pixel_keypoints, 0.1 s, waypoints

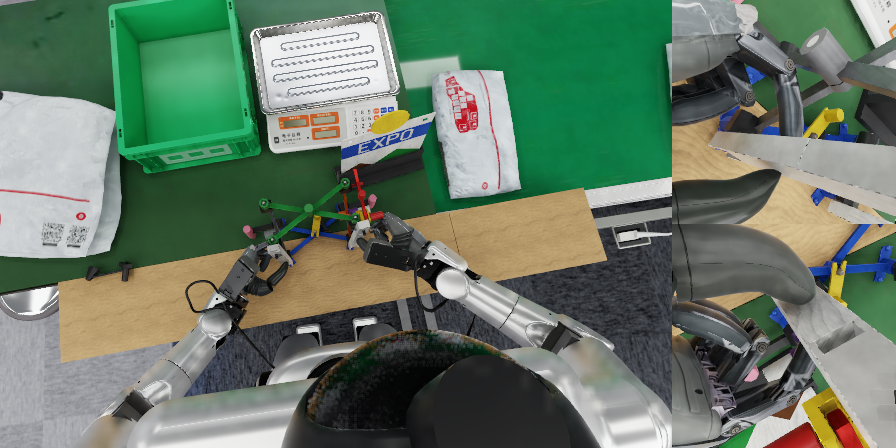R 46 24 866, -86 27 42, -14 -94 33, 13, tips 62 144 96, 66 140 131, 26 100 80, 23 99 84, 8 124 87. L -110 76 909, 96 -19 19, 25 92 -31, 13, tips 37 -137 102, 22 -133 143, -11 -109 87, -17 -111 85, -26 -133 88. Camera 1008, 0 -22 -98

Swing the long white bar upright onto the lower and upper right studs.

R576493500523522503522509498t501499502r500500500 L396569499452558502450546498t500500500i500500500m500500500
